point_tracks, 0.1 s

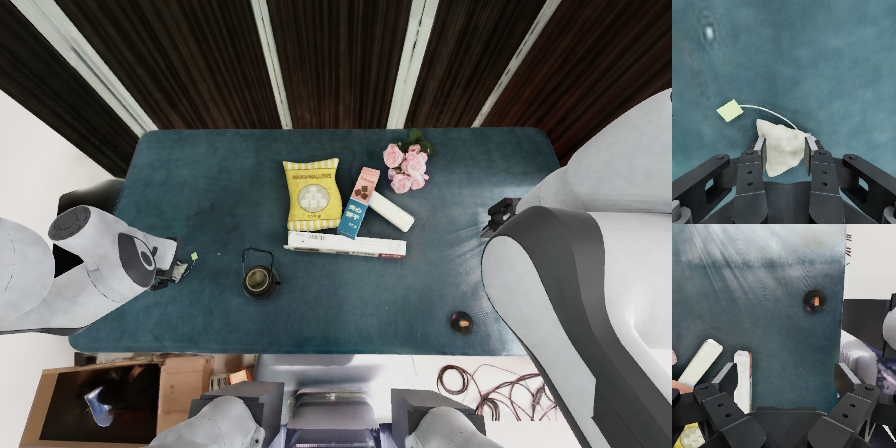R 260 61 477, 4 40 92, -3 92 -40, 85. L -438 128 773, 1 40 92, -9 91 -40, 32. Camera 775, -2 -40 -92
0: (535.5, 234.4, 0.367)
1: (486.4, 231.4, 0.497)
2: (498.0, 292.4, 0.456)
10: (147.0, 258.5, 0.663)
11: (171.4, 280.8, 0.763)
12: (177.4, 262.0, 0.784)

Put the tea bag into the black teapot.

10: (148.7, 255.1, 0.620)
11: (174.5, 279.3, 0.720)
12: (180.7, 259.5, 0.741)
